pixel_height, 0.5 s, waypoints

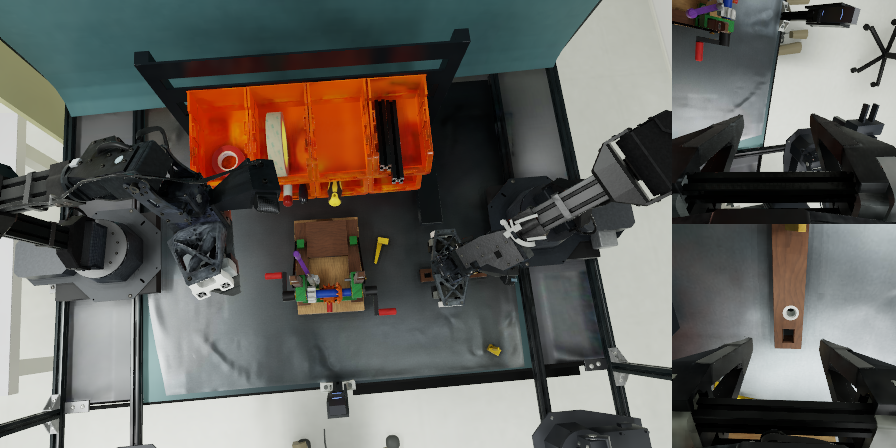R 216 983 117, -1 100 1, 7 1 -100, 54. L -147 629 76, 26 87 -42, 25 -48 -84, 54. Camera 1043, 0 98 22, 100 0 0

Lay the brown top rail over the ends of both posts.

R434273020500499500489 L232271413500501500501
